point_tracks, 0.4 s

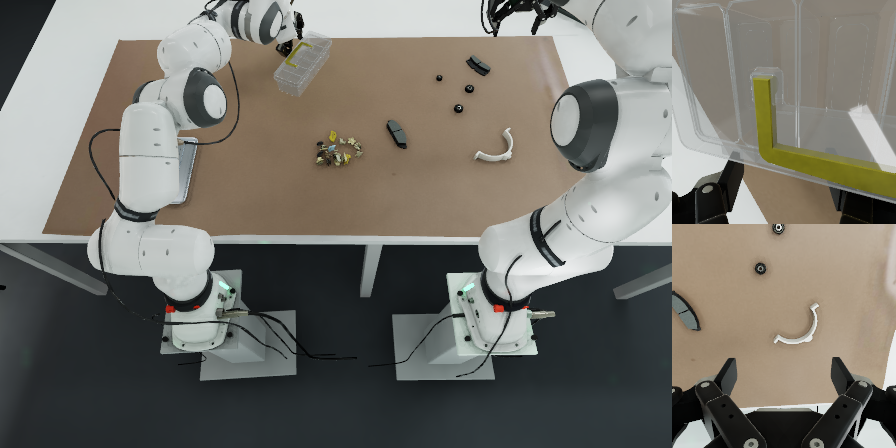R 430 -459 934, 8 49 87, 100 0 -9, 87. L -138 -619 1348, 19 9 98, -45 89 0, 64. Camera 987, -2 -43 -90
0: (531.6, -16.8, 0.830)
1: (490.8, 35.2, 0.939)
2: (536.5, 33.4, 0.929)
10: (285.6, 26.6, 1.230)
11: (291.2, 57.6, 1.348)
12: (301.8, 36.2, 1.347)

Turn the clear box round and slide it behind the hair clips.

0: (531.6, -16.8, 0.830)
1: (490.6, 35.3, 0.939)
2: (536.7, 33.4, 0.929)
10: (285.9, 25.8, 1.229)
11: (291.7, 57.3, 1.346)
12: (302.9, 35.8, 1.346)
